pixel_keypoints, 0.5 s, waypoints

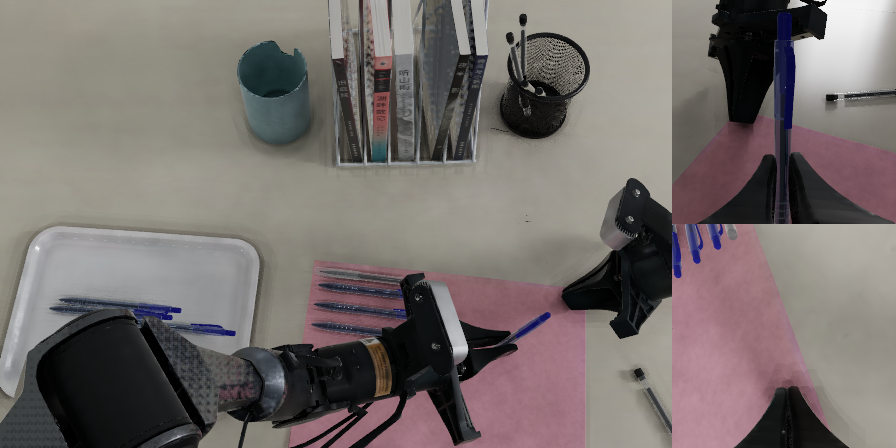R 258 76 876, -67 34 66, 42 -56 72, 0. L 161 119 810, 90 -10 42, 27 88 -39, 7. Camera 853, -2 -40 -92

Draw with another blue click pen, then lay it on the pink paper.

R844556503738617505742600505 L541811476655811473651780470
